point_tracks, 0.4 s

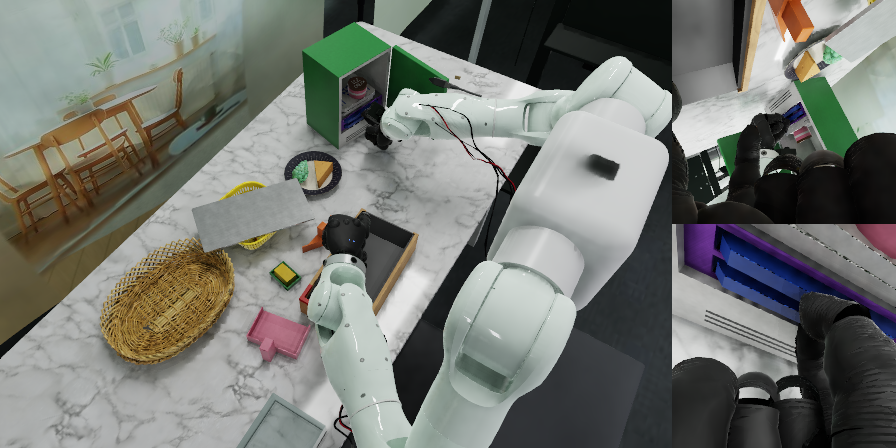R 83 -299 1430, -41 -72 56, -4 -60 -80, 0, tips 19 -139 189, 7 -147 181, -9 -130 105, 7 -131 92, 23 -123 99. L 35 34 1142, 11 17 98, -12 -98 18, 58, tips -43 109 208, -43 184 193, -21 130 100, -12 126 86, 11 123 92. Camera 1079, 0 -57 -82
0: (387.3, 141.3, 1.362)
1: (366.8, 116.0, 1.438)
2: (366.8, 110.3, 1.422)
3: (0.019, -0.139, 0.189)
4: (0.007, -0.147, 0.181)
5: (-0.009, -0.130, 0.105)
6: (0.007, -0.131, 0.092)
7: (0.023, -0.123, 0.099)
10: (347.2, 231.1, 1.025)
11: (350.2, 222.4, 1.150)
12: (354.6, 257.7, 1.135)
13: (-0.043, 0.109, 0.208)
14: (-0.043, 0.184, 0.193)
15: (-0.021, 0.130, 0.100)
16: (-0.012, 0.126, 0.086)
17: (0.011, 0.123, 0.092)

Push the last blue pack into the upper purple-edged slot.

0: (395.7, 145.7, 1.330)
1: (374.2, 119.5, 1.405)
2: (374.3, 113.8, 1.389)
4: (0.007, -0.147, 0.182)
10: (347.2, 231.2, 1.025)
11: (350.2, 222.1, 1.150)
12: (354.7, 258.1, 1.135)
14: (-0.043, 0.183, 0.193)
